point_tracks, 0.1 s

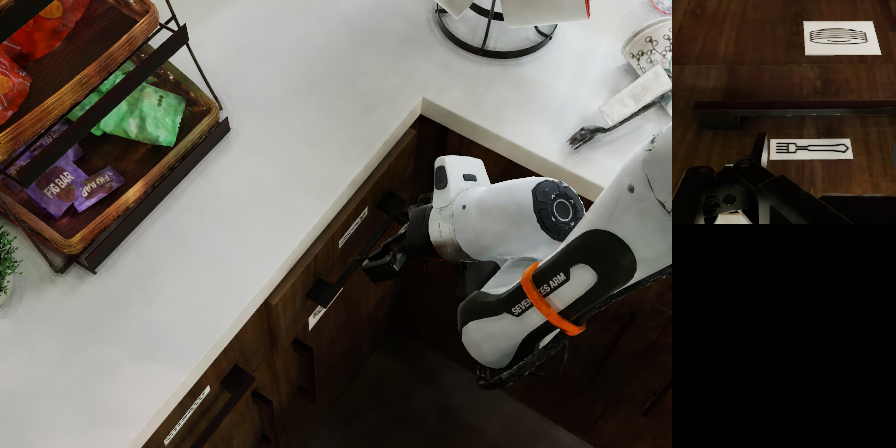R 60 25 1180, -52 13 85, -59 67 -46, 88. Camera 920, 0 -56 -83
0: (430.7, 231.7, 1.079)
1: (399.7, 216.4, 1.205)
2: (356.6, 268.0, 1.156)

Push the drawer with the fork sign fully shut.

0: (430.5, 228.3, 1.081)
1: (399.2, 212.3, 1.206)
2: (356.6, 264.4, 1.158)
